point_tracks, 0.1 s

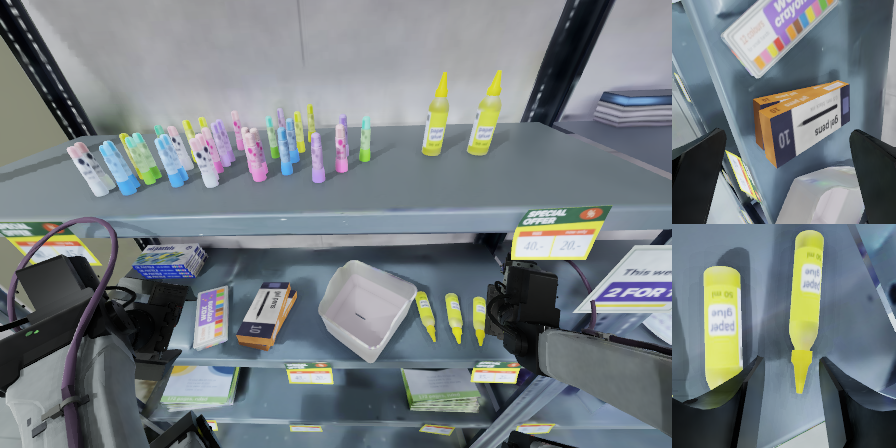R 377 218 564, 46 7 89, 88 7 -46, 39. L -282 182 462, -23 23 95, 16 -95 27, 87. Camera 557, -3 -82 -57
0: (516.0, 341.2, 0.457)
1: (491.5, 319.8, 0.577)
2: (523.4, 326.5, 0.550)
10: (149.8, 337.1, 0.349)
11: (189.6, 294.5, 0.477)
12: (170.2, 357.1, 0.448)

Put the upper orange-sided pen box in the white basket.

0: (518.4, 330.9, 0.458)
1: (497.0, 306.4, 0.576)
2: (528.7, 314.2, 0.547)
10: (162.5, 336.5, 0.361)
11: (203.6, 289.8, 0.488)
12: (172.9, 345.1, 0.465)
